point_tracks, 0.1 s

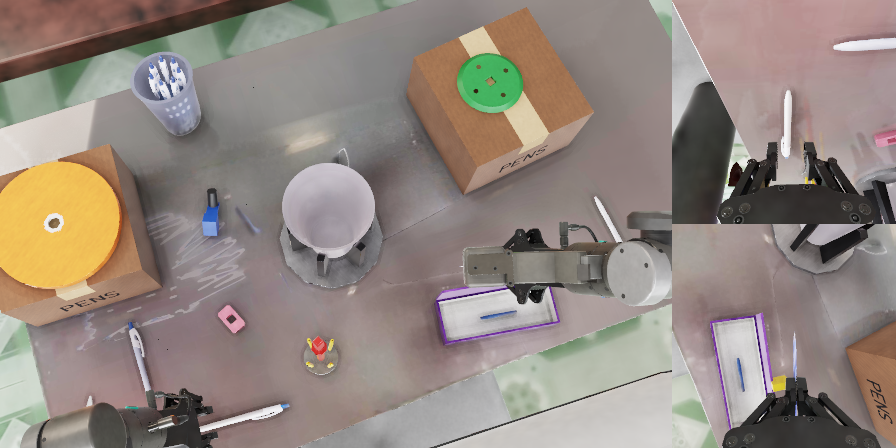R 208 52 932, -38 2 92, -5 -100 1, 1. L -168 260 953, 33 18 93, -25 -93 27, 25. Camera 1045, 0 -28 -96
0: (563.0, 267.8, 0.821)
1: (500.3, 273.2, 0.932)
2: (499.5, 256.4, 0.932)
10: (154.7, 431.5, 0.841)
11: (203.0, 406.8, 0.959)
12: (210.1, 441.6, 0.946)

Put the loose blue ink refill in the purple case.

0: (573.8, 300.0, 0.816)
1: (508.4, 298.9, 0.926)
2: (507.0, 283.2, 0.925)
10: (154.8, 431.7, 0.841)
11: (202.9, 406.8, 0.959)
12: (210.2, 442.0, 0.946)
